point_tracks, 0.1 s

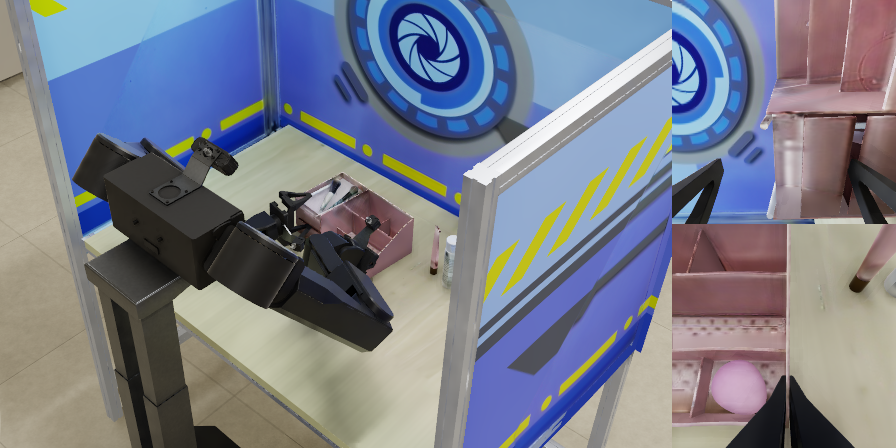R 86 96 2209, 53 25 81, 67 47 -57, 2. L -72 -31 2279, 80 -37 47, -2 77 64, 97. Camera 1513, 0 -78 -63
0: (345.7, 252.6, 2.112)
1: (368.2, 261.2, 2.216)
2: (374.5, 265.8, 2.203)
10: (266.9, 229.7, 2.222)
11: (307.0, 229.7, 2.316)
12: (307.0, 193.2, 2.242)

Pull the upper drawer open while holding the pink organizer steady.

0: (345.6, 252.6, 2.112)
1: (368.5, 261.4, 2.215)
2: (374.2, 265.5, 2.204)
10: (268.4, 227.5, 2.223)
11: (308.7, 227.5, 2.316)
12: (308.4, 190.9, 2.242)
